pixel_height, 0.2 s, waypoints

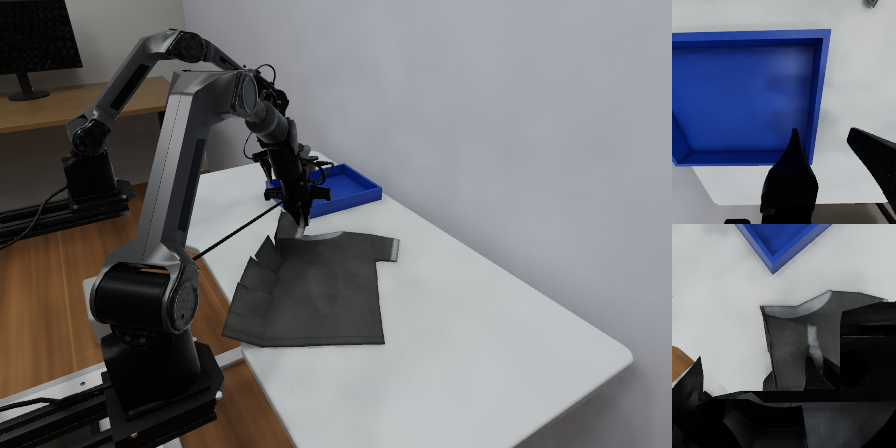R -76 494 880, 11 97 22, 98 -7 -16, 11. L -156 512 1147, 0 100 0, -87 0 -50, 60. Camera 602, 0 50 87, 100 0 0

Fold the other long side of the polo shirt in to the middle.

R315219101506498499489 L281177090501500499501
